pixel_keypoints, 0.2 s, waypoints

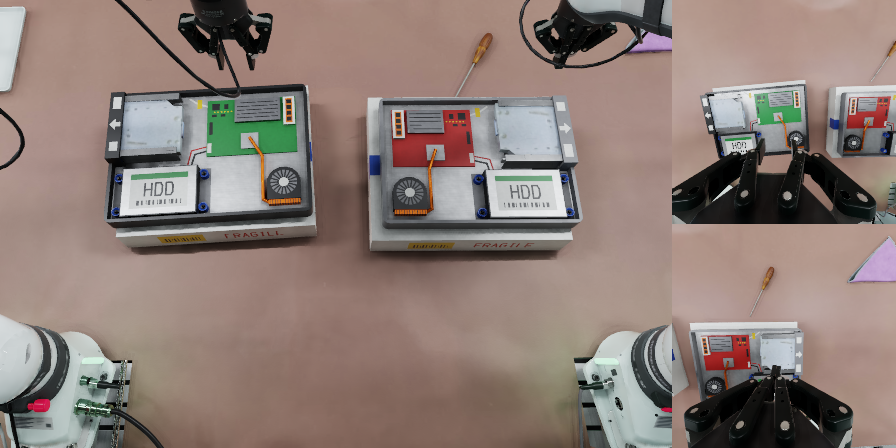R 384 -280 909, 7 41 91, 100 -5 -6, 0. L -160 -261 857, 3 39 92, 100 1 -3, 44. Camera 1042, 0 -35 -94

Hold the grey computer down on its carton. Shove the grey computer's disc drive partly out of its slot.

R733194510703271510718270510 L411193517440273517405273515
